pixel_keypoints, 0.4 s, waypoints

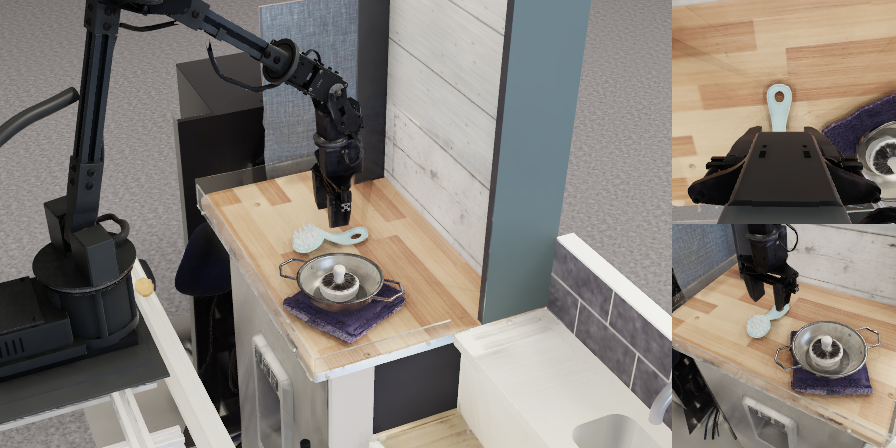R -5 -21 1253, 2 83 55, 32 52 -80, 41. Camera 716, 0 -84 -54

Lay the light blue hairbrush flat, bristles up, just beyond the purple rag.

R492341502486452504503493501
